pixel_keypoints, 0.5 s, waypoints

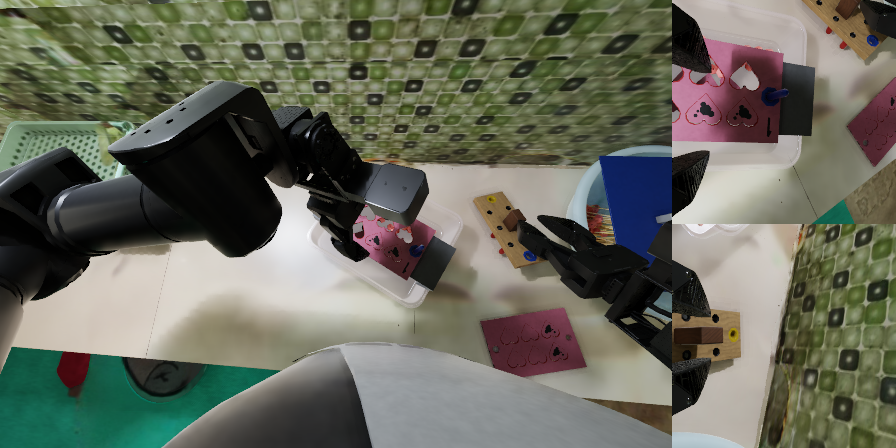R 386 -4 496, -11 -55 83, 98 -21 -2, 36. L 73 21 453, 48 44 76, -50 85 -17, 68. Camera 607, -6 -26 -96

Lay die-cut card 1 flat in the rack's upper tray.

R752558500682501500708493500 L526477526530556534557492538
